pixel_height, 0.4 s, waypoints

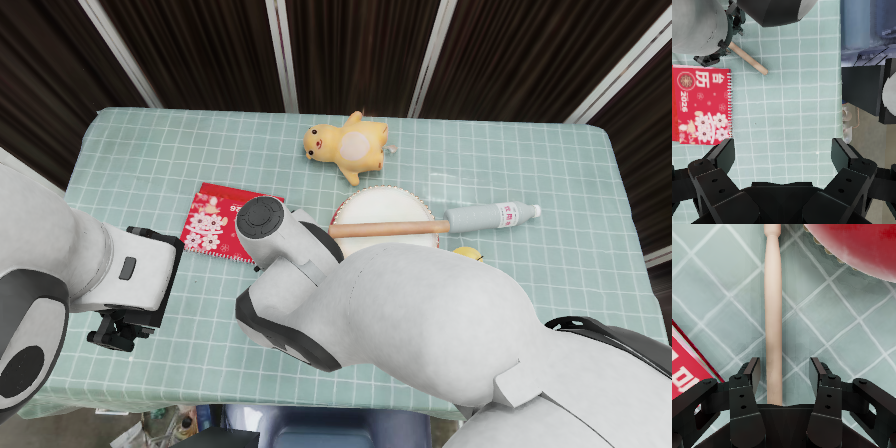R -98 796 194, 1 100 0, 70 -1 -72, 45. L -246 510 91, -1 100 0, -13 0 -99, 85. Camera 827, 1 93 37, 100 -1 0

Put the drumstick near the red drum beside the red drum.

R287272023501500501460
